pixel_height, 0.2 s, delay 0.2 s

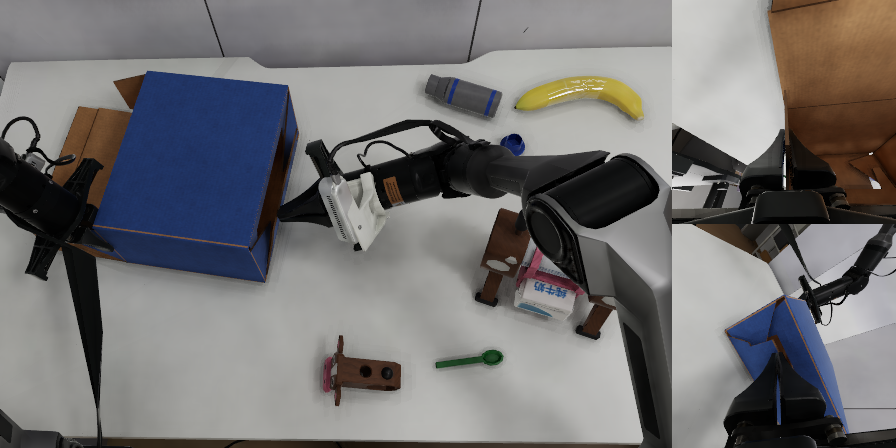R -101 755 344, -94 33 -9, -33 -82 47, 0. L -353 783 318, 35 93 -12, 28 2 96, 2. Camera 851, -5 92 40, 100 5 0

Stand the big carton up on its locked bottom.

R271216086501497487500 L106244066501500500498
